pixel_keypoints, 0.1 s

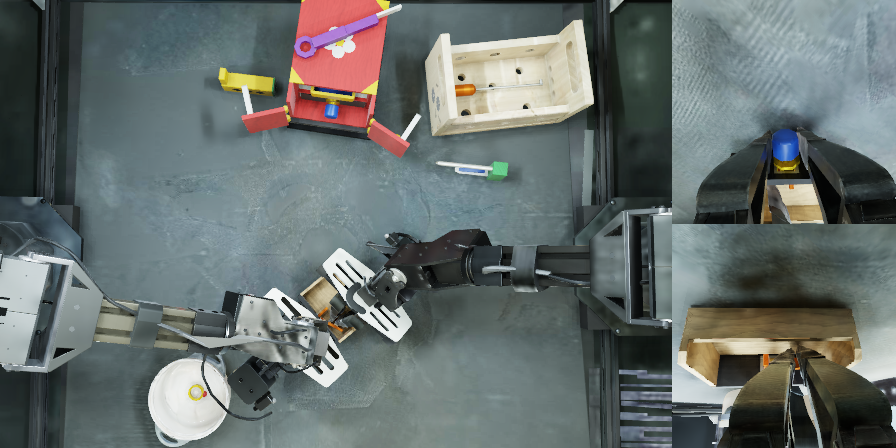R 4 140 927, -39 42 82, 69 72 -4, 0. L -45 159 925, -5 10 99, -69 -72 4, 17. Camera 952, 2 -7 -100

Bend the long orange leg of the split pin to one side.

R537600497497633497506647497 L470667500466651500475664500
